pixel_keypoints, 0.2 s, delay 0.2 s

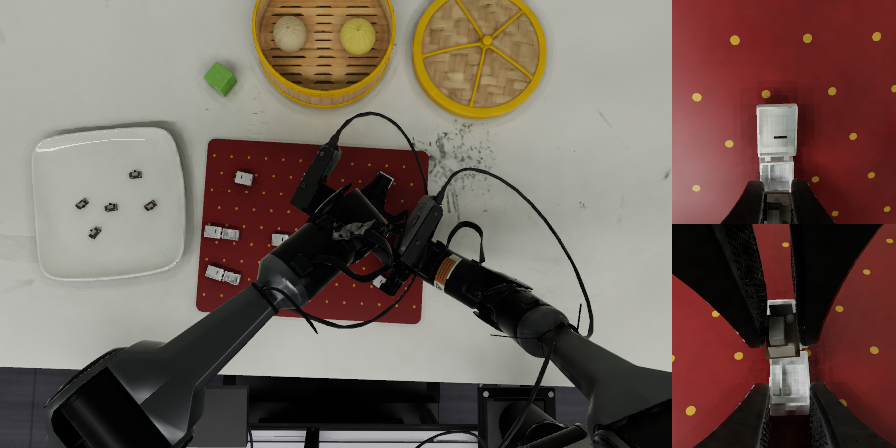R 62 12 680, -70 -40 59, 52 -85 5, 15. L 35 -2 647, 10 0 100, 51 -86 -5, 10. Camera 696, 1 -5 -100

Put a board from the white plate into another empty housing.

R602563500534522500544501500 L519500507527490506520507506
